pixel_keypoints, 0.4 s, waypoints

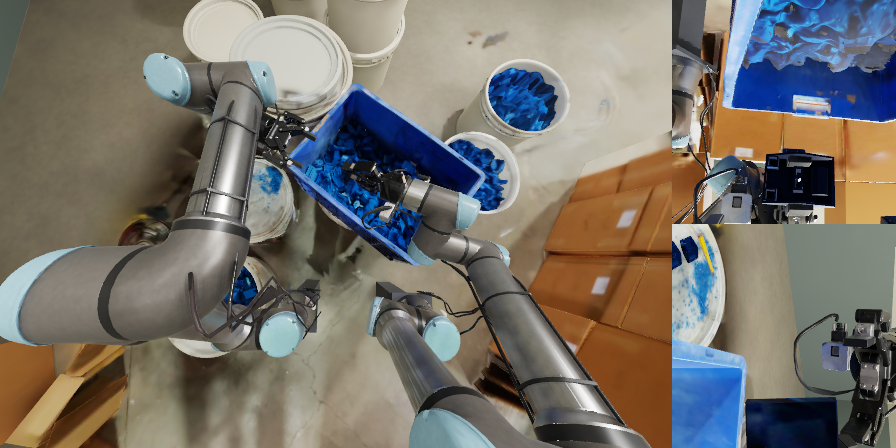R 35 -151 534, -83 -42 38, -28 -28 -92, 39. L -74 -198 521, 89 42 15, 40 -90 15, 85. Camera 1308, -1 -13 -99

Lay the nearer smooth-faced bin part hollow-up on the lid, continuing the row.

R551442503514428493511414514 L473398542517397539504449543
